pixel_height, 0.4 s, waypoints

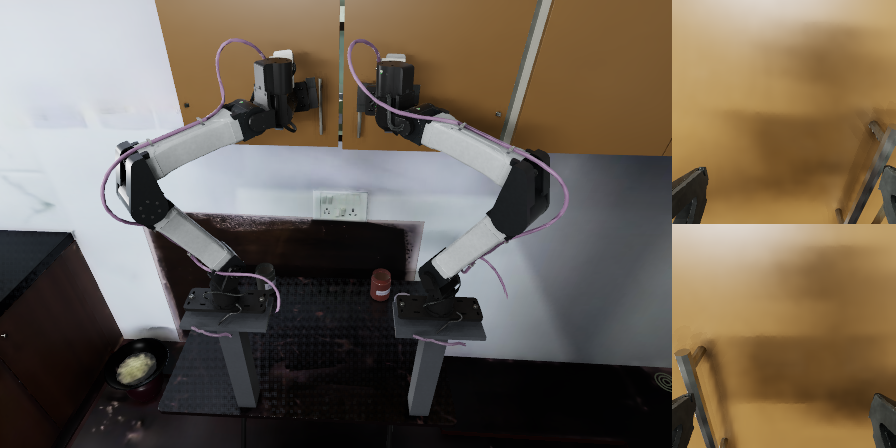R 125 283 950, 9 3 100, 100 1 -9, 89. L -113 278 957, 3 2 100, 99 -11 -2, 89. Camera 1141, 0 58 81, 100 0 0

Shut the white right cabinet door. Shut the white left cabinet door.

done
